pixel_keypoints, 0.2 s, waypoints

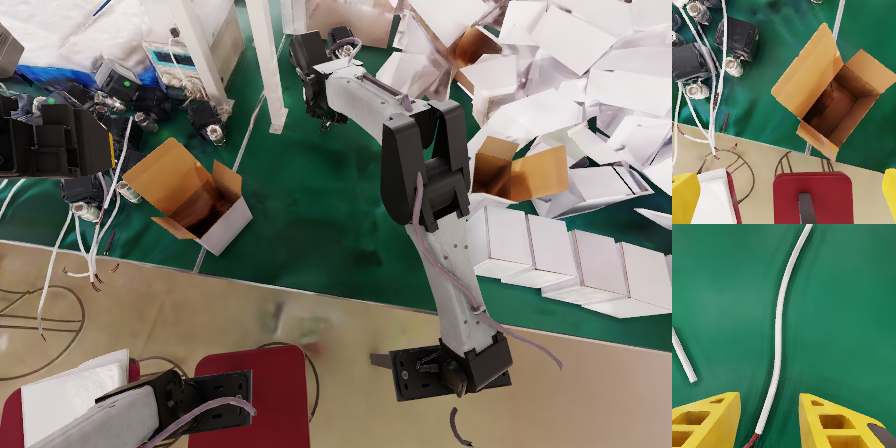R -10 -287 688, 9 -24 96, 97 23 -4, 29. L -307 -73 289, -11 -4 99, 99 -6 10, 94. Camera 553, 5 -42 -91

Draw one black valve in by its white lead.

R490317501488327501504332501
